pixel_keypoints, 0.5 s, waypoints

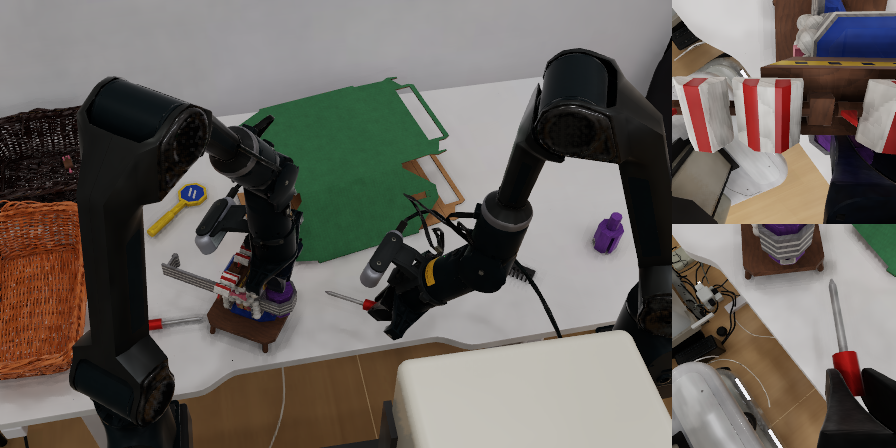R 65 119 1058, -54 35 77, 41 -69 60, 16. L -84 83 1061, 0 66 75, 37 -70 61, 17. Camera 989, 0 -64 -77

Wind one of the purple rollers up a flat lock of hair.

R583619514527657516532641507 L436505502445578497439593507
